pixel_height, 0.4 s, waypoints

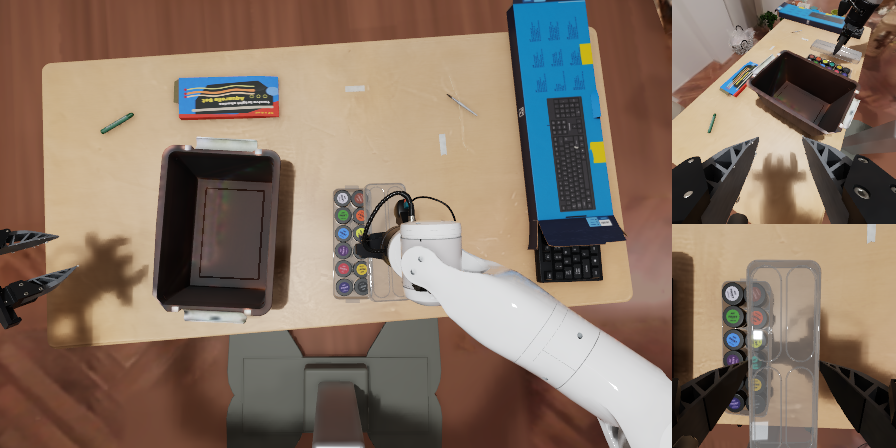R 110 795 28, -8 99 13, 100 7 5, 81. L -398 630 10, 52 79 32, 53 0 -85, 49. Camera 875, 1 100 9, 100 -1 0

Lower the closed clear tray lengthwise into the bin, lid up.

R356248076497503507460 L042252251501500499501
